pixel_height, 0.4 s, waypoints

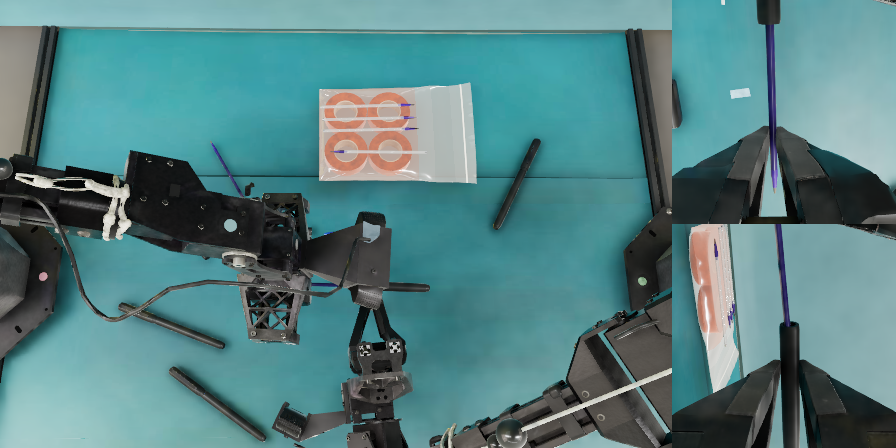R 37 697 135, -11 -1 99, -1 -100 -1, 9. L -46 696 148, 16 99 -1, -6 0 -100, 2. Camera 801, 0 95 30, 100 0 0

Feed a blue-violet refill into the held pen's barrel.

R370295104500500500491 L294282105500500500498
